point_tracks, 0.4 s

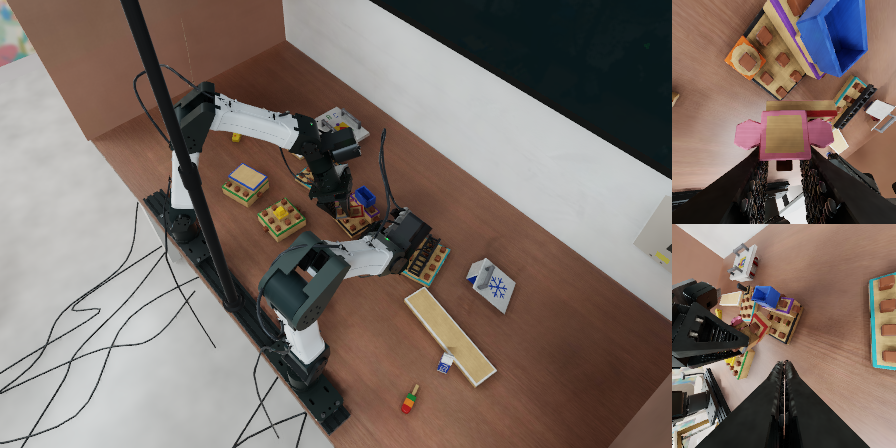R 91 30 1155, -16 -24 96, 70 65 28, 0. L 13 -32 1207, 33 73 60, 92 -13 -36, 31. Camera 1070, 0 -59 -81
0: (386.5, 250.6, 1.040)
1: (370.7, 233.6, 1.152)
2: (376.3, 238.9, 1.157)
10: (324.9, 174.5, 1.135)
11: (350.6, 210.2, 1.198)
12: (332.1, 213.0, 1.217)

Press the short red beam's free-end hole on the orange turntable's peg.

0: (382.9, 253.4, 1.122)
1: (356.0, 229.0, 1.210)
2: (359.7, 233.6, 1.222)
10: (319.6, 162.3, 1.145)
11: (340.5, 202.9, 1.197)
12: (333.1, 205.6, 1.199)
